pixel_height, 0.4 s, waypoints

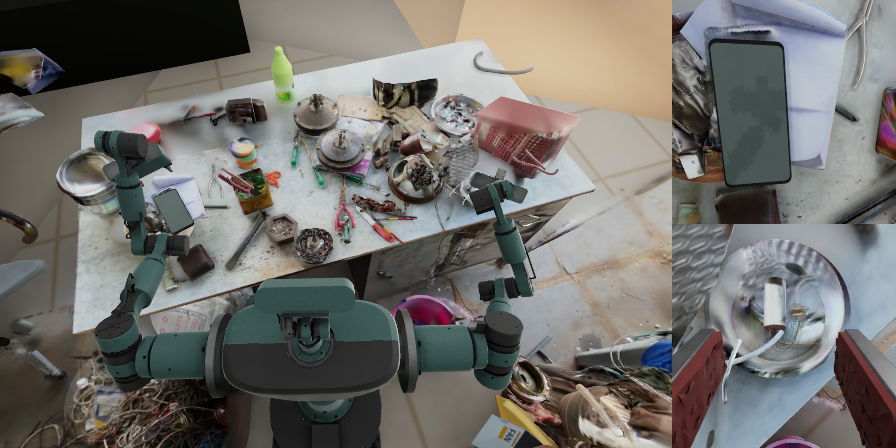R 508 1003 691, 26 77 58, 91 1 -42, 39. L -559 916 672, -7 94 34, 87 -11 49, 86. Camera 1189, 0 88 48, 100 0 0

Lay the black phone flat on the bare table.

R492186186500500500499 L170204133466493496500
